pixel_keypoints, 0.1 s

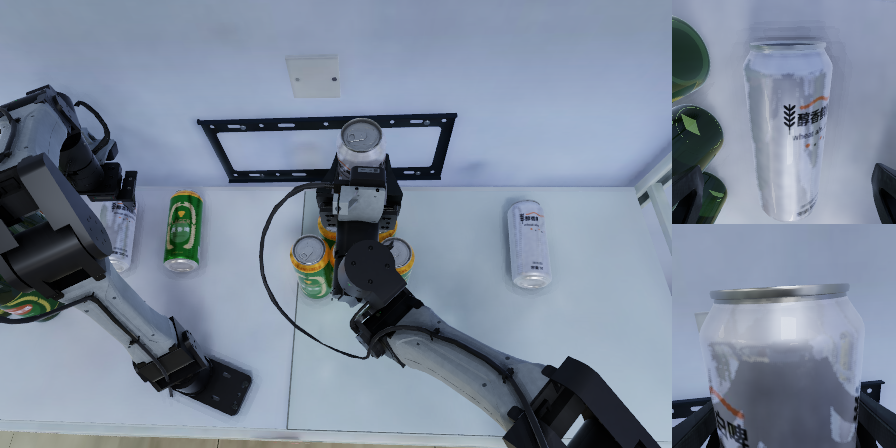R 36 -87 605, 7 -95 31, 100 5 -7, 67. L -444 -37 813, -12 49 86, 99 -4 17, 98. Camera 787, -5 -47 -88

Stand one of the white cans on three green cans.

R516534520501413509532413517 L245414500304470501234473499
